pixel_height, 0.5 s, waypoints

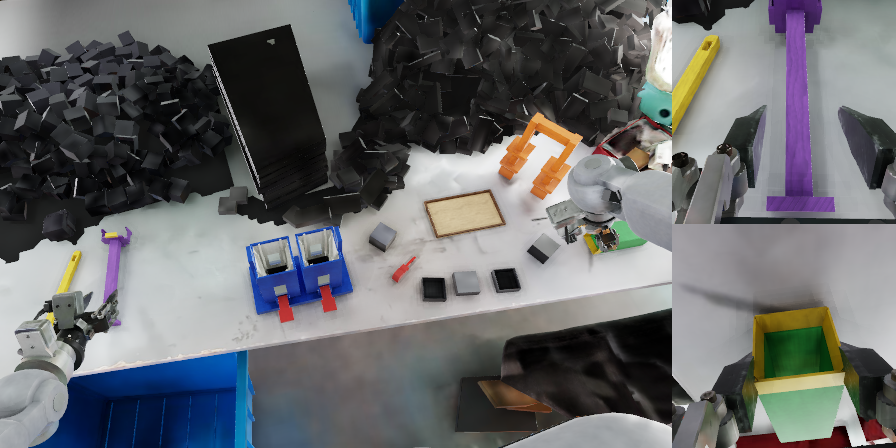R 591 909 478, 48 87 10, -21 0 98, 50. L -474 881 335, -9 59 80, 99 0 11, 48. Camera 941, 0 87 49, 100 0 0

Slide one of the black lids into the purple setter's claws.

R598240026499500500522 L103295059500500500499
